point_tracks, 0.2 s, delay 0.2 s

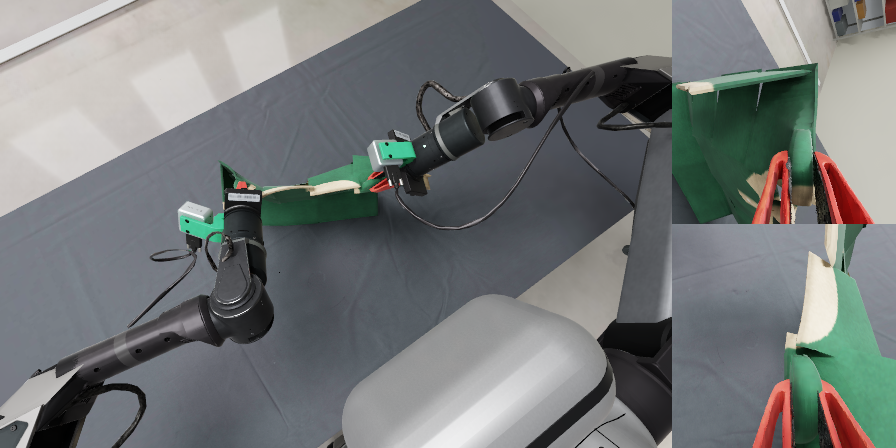R 69 -70 668, -69 35 63, -22 -94 27, 12. L -149 -52 623, -18 -65 74, 20 -76 -62, 12. Camera 926, 0 -33 -94
0: (435.1, 151.4, 0.592)
1: (378.3, 192.0, 0.664)
2: (373.7, 175.5, 0.672)
10: (244.2, 242.5, 0.534)
11: (244.7, 183.9, 0.613)
12: (243.7, 199.8, 0.633)

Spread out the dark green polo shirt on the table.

0: (434.8, 164.7, 0.603)
1: (378.7, 201.4, 0.675)
2: (375.7, 191.1, 0.681)
10: (248.5, 259.9, 0.546)
11: (247.5, 201.1, 0.626)
12: (246.8, 210.5, 0.639)
